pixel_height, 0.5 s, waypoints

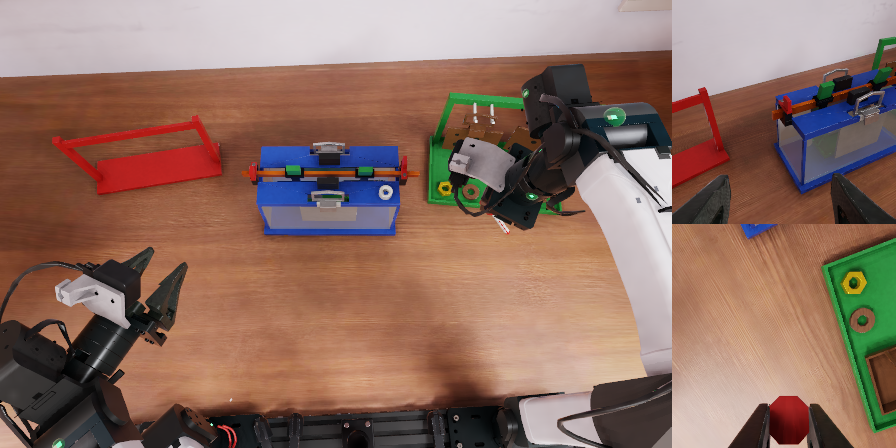R 228 593 258, -15 98 14, 44 -6 90, 17. L -228 549 152, 40 21 89, 91 0 -41, 47. Camera 797, 0 94 35, 100 0 0

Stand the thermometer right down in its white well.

R440169279525496551483 L164264248500500500499
